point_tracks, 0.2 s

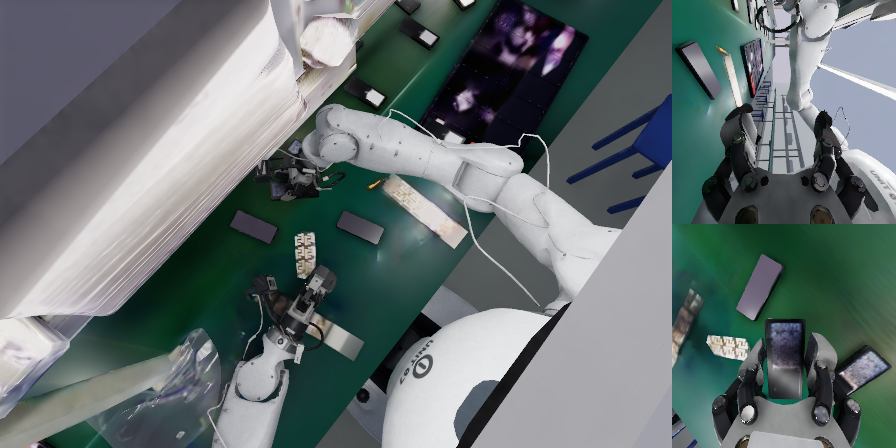R -135 -92 908, -56 40 73, -15 -91 38, 55. L -23 100 748, 51 -85 13, -8 -19 -98, 79. Camera 952, 0 -20 -98
0: (306.9, 164.4, 0.820)
1: (285.0, 201.4, 0.893)
2: (282.4, 176.0, 0.922)
10: (295.7, 320.8, 0.733)
11: (322.6, 269.3, 0.700)
12: (327.6, 272.2, 0.797)

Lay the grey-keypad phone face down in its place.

0: (316.8, 164.4, 0.809)
1: (290.5, 199.1, 0.878)
2: (289.6, 180.5, 0.904)
10: (297.3, 319.4, 0.737)
11: (324.0, 268.0, 0.703)
12: (328.8, 271.0, 0.801)
